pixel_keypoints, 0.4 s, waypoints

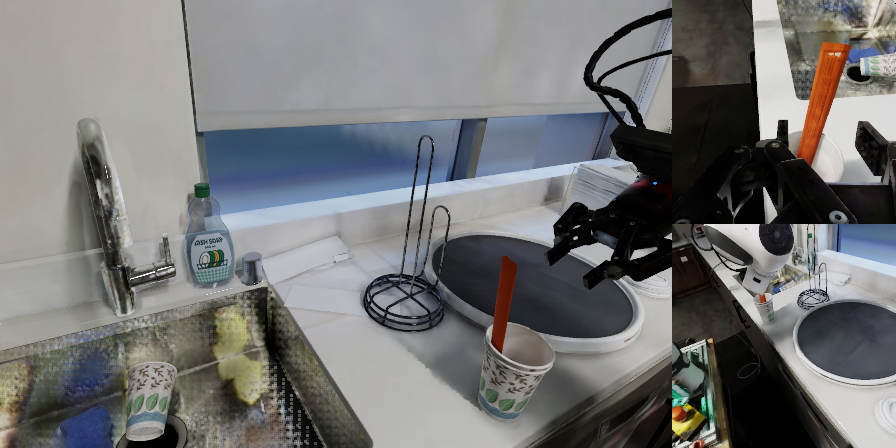R 301 57 481, -82 56 -9, -37 -41 83, 50. Camera 477, 5 -90 -42

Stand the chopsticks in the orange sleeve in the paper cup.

R803485499758582502713545494
